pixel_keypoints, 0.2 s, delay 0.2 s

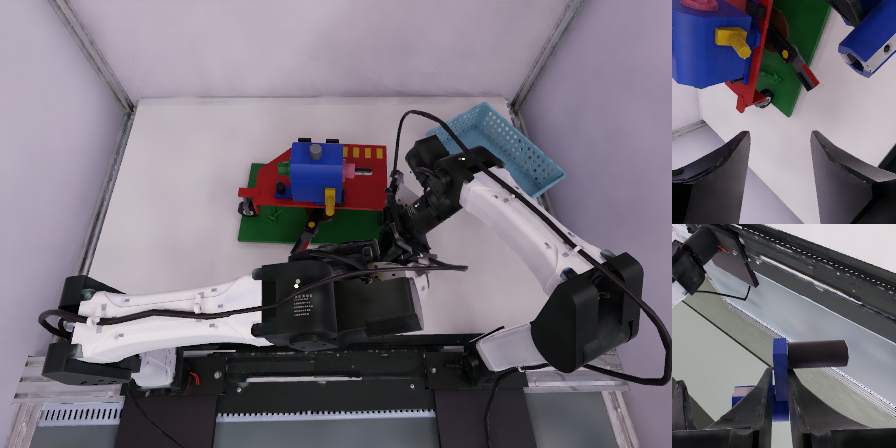R 75 75 680, -66 56 50, 75 43 50, 9. L -6 59 596, 19 -31 93, 23 94 27, 42. Camera 837, 1 -47 -88

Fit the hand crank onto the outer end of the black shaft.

R593506495537558497545564491 L494646504508600505515550489
